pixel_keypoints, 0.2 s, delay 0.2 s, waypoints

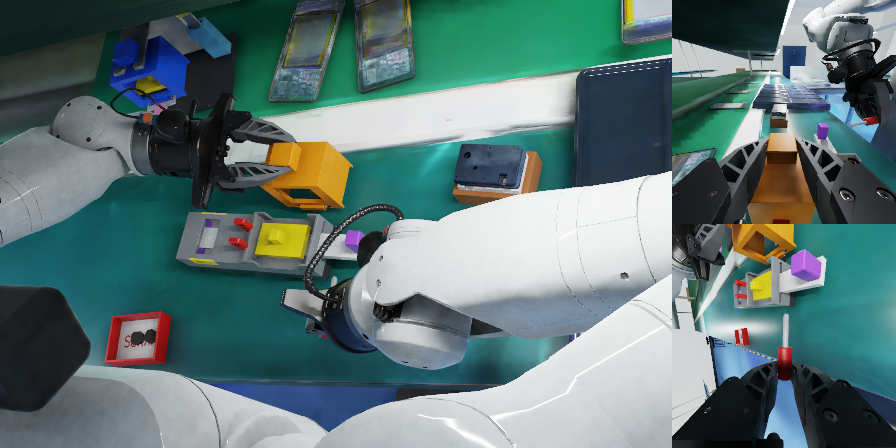R -10 114 849, -31 22 92, 93 29 25, 15. L -61 -80 941, 95 11 -30, -20 93 -30, 30. Camera 817, -45 -36 -82

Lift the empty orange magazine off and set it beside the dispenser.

R530641499483656501500663497 L365396509452421514455397505
